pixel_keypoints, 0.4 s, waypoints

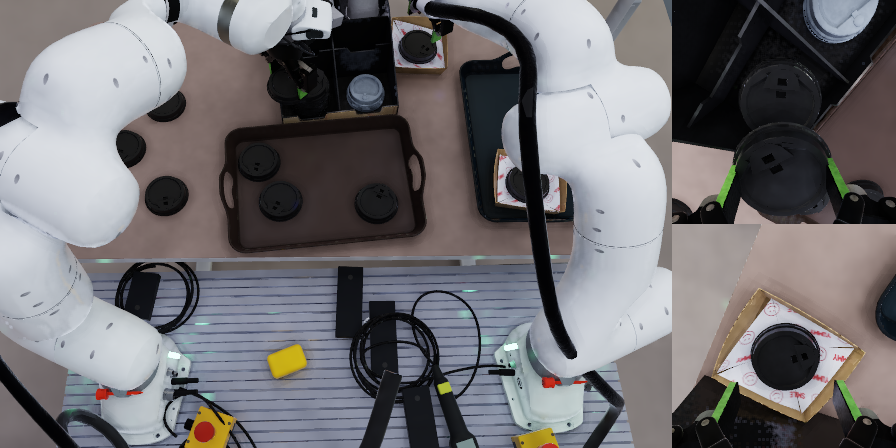R 194 -439 1233, 0 37 93, 51 80 -32, 87. L -95 -287 1128, -1 37 93, 72 65 -25, 75. Camera 1066, 1 -37 -93

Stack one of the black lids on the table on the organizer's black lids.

R595152512574185512597240509 L449230500468308501439272499
